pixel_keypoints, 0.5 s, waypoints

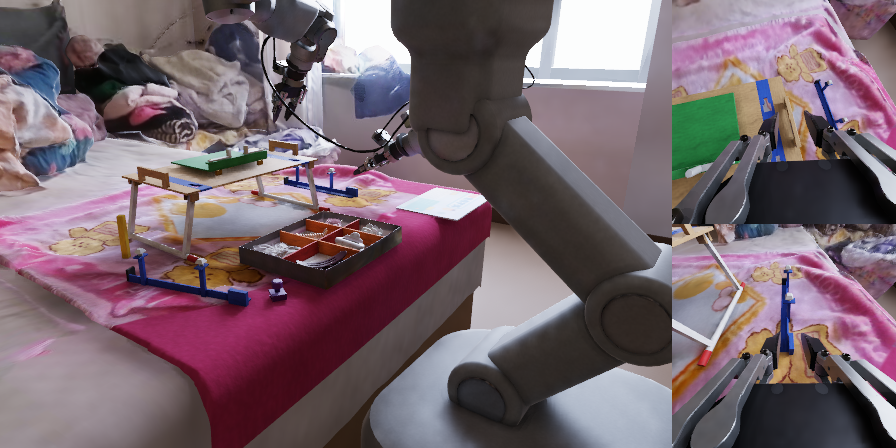R 71 -157 1602, -67 34 66, 61 -26 75, 31. L -152 -291 1479, -33 65 69, 75 -27 61, 35. Camera 466, 0 -94 -33

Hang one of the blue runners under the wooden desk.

R556404504523431506530426502 L454299513450349513434357507
